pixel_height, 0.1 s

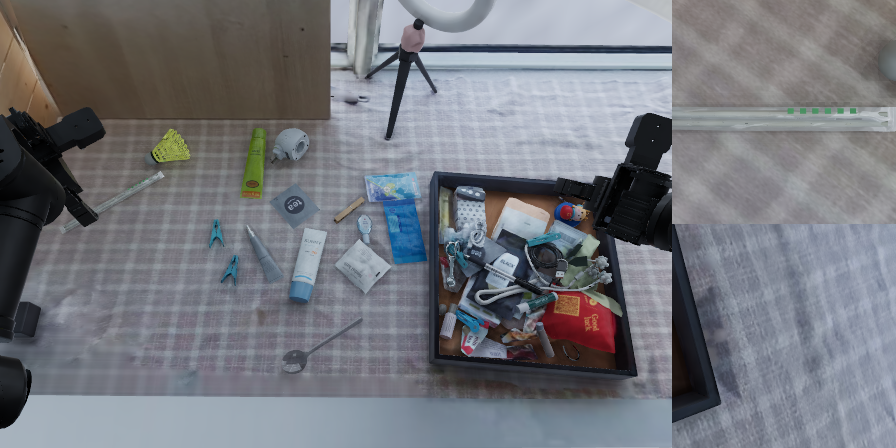R 464 773 421, 19 83 52, 94 0 -34, 76. L -456 819 416, -8 99 10, 59 13 -80, 57. Camera 863, 1 91 42, 100 -2 0

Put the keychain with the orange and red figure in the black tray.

R587194089500500500501 L083204044500500500503
